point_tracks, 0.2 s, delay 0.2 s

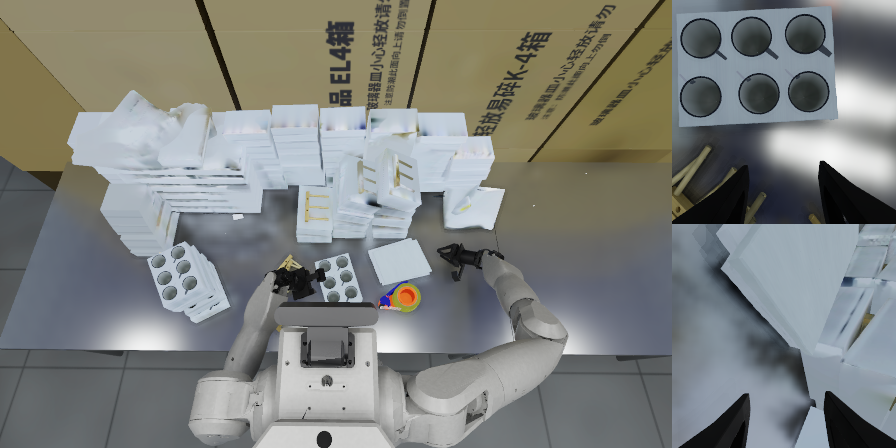R 438 121 1507, -77 -11 63, -49 -53 -69, 45. L -90 231 1348, 46 26 85, 23 89 -40, 45. Camera 1501, -1 -41 -91
0: (470.6, 257.9, 1.432)
1: (443.8, 256.8, 1.529)
2: (439.3, 249.3, 1.485)
10: (293.9, 282.3, 1.246)
11: (313.7, 294.7, 1.335)
12: (310.1, 278.1, 1.361)

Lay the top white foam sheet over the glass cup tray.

0: (465.2, 260.0, 1.450)
1: (438.3, 258.7, 1.544)
2: (434.2, 251.4, 1.497)
10: (293.9, 282.3, 1.246)
11: (313.7, 294.8, 1.335)
12: (310.0, 277.9, 1.361)
